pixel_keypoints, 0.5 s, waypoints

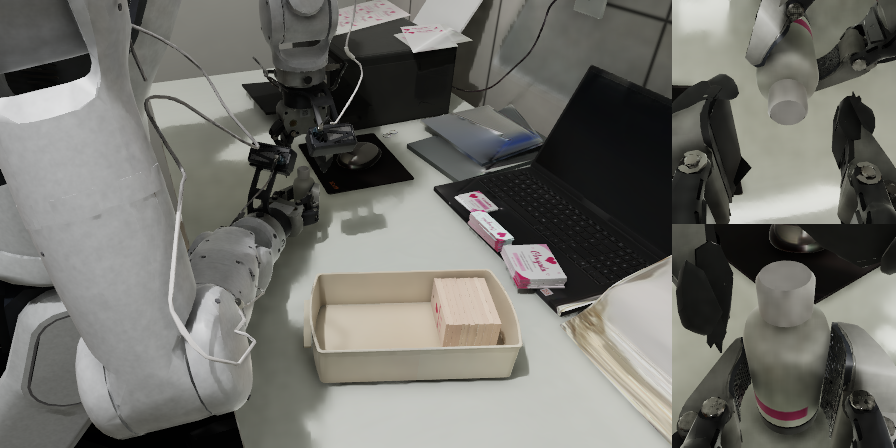R -53 -53 936, 37 -47 80, 93 21 -31, 40. L -55 -98 902, -1 82 58, -94 20 -29, 47. Camera 551, 0 -82 -58

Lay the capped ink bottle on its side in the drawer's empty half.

R439501498464451492475455505 L460258496442369496483360497
